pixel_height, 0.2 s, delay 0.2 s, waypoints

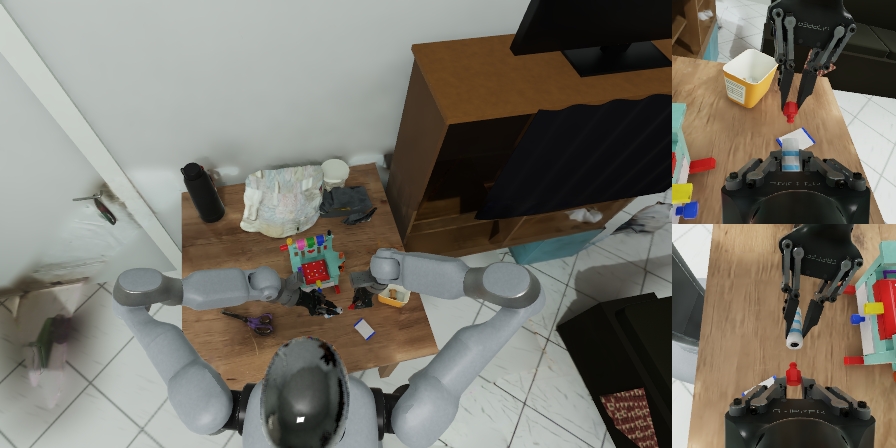R 85 1266 439, -27 96 -6, -21 0 98, 17. L 25 1287 429, 77 64 -6, 11 -23 -97, 20. Camera 1403, 1 86 52, 100 -2 0

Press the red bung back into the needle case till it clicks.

R351306138500498498483 L337311116500500500480
